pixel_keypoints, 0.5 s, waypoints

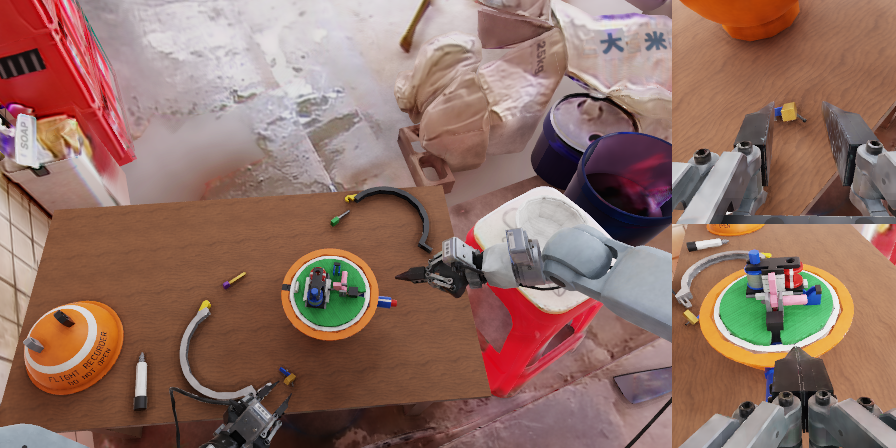R 119 99 841, -87 16 47, 11 -87 49, 0. L -100 308 832, 47 -31 83, 74 64 -18, 31. Camera 1381, 0 -50 -87

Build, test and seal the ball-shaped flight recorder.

R627568500 L390841508444777497424755502
